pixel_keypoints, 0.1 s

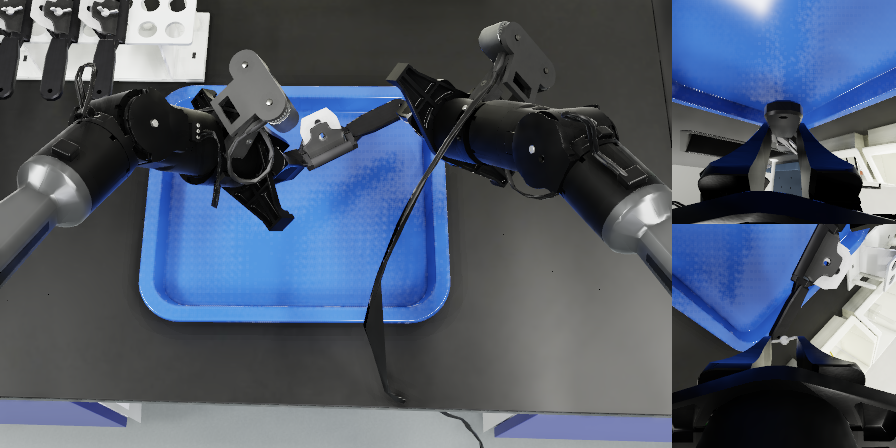R 84 -108 806, -42 -21 88, -68 -57 -46, 23. L -54 -68 819, 58 0 81, -52 -77 37, 23. Camera 846, 0 -35 -94

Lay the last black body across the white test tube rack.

R638334461567345459548304461 L377336482465344470473366480
